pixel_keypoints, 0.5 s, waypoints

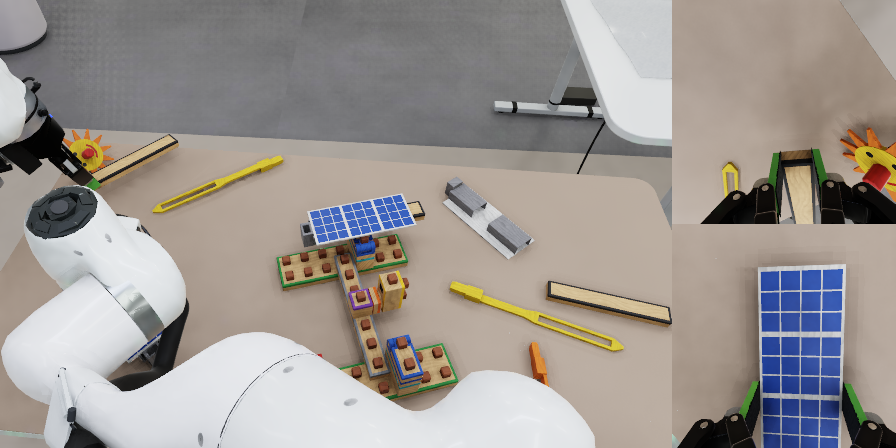R -322 161 791, -15 51 85, 68 -57 46, 77. L -465 -83 940, 18 47 86, -72 -54 44, 31. Camera 738, 0 -64 -77

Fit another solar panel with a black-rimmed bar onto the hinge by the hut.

R277604489280666503308632477 L209375500250430493256438507
